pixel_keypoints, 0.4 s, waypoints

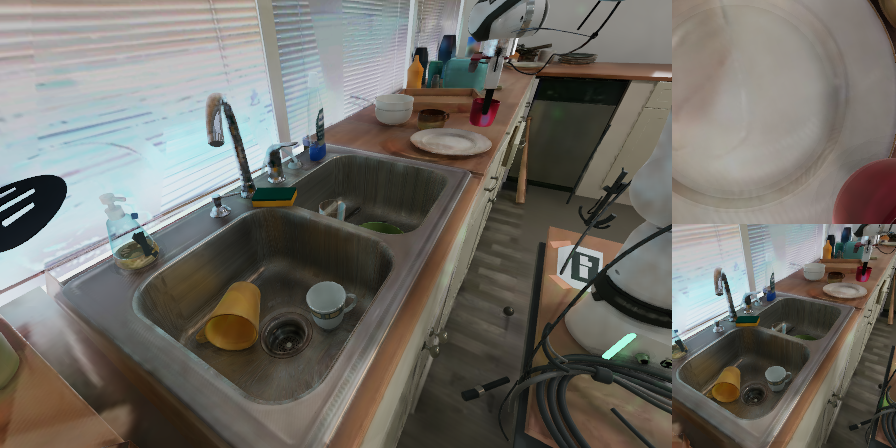R 500 -384 979, 5 80 59, 42 -55 72, 6. Camera 381, -4 -82 -58

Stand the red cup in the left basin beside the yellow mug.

R637282391628348403628346398
